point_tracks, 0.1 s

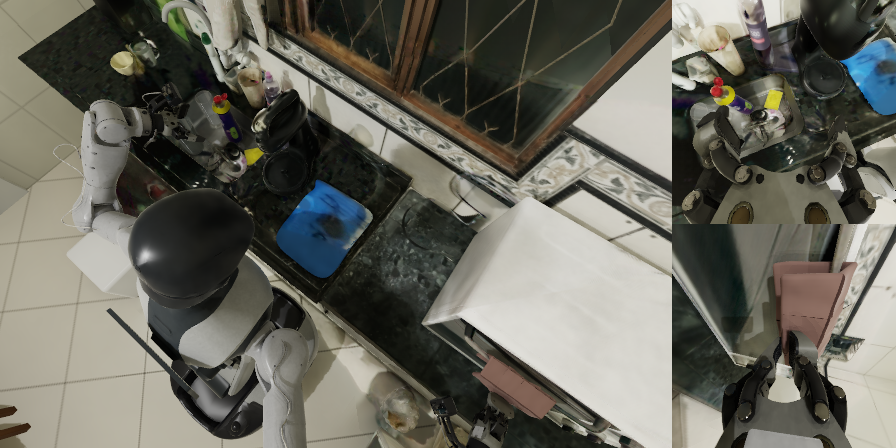R 381 409 750, 57 -64 51, 16 -52 -84, 9. L -457 -329 1060, 70 -18 69, 51 81 -30, 121. Camera 1149, 0 -34 -94
0: (481.2, 450.0, 0.689)
1: (495.2, 399.1, 0.762)
2: (502.5, 398.3, 0.738)
10: (158.6, 123.5, 0.977)
11: (206.0, 140.3, 1.040)
12: (189.9, 109.8, 1.081)

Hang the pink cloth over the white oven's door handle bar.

0: (481.2, 450.1, 0.689)
1: (491.6, 399.6, 0.775)
2: (506.6, 397.9, 0.725)
